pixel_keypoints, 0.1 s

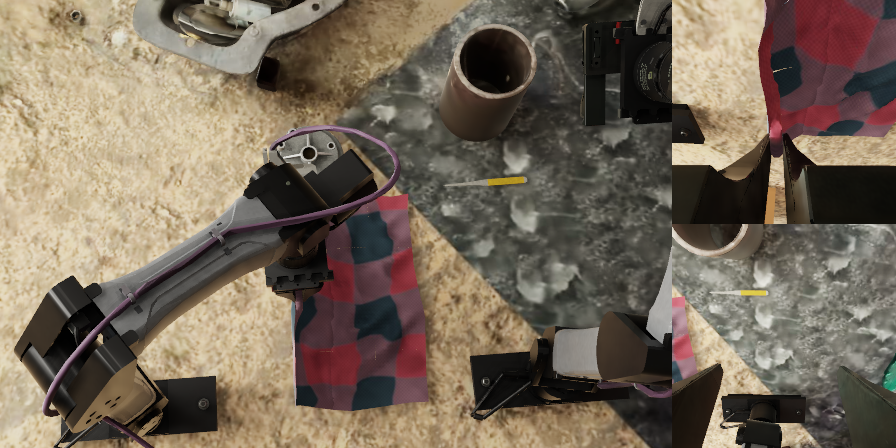R 316 -133 842, -2 -23 97, 100 -7 1, 87. L -49 84 990, -3 28 96, 99 -9 6, 9. Camera 1095, 0 -26 -97

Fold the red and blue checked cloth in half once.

R837332500 L462561488473589489458592491
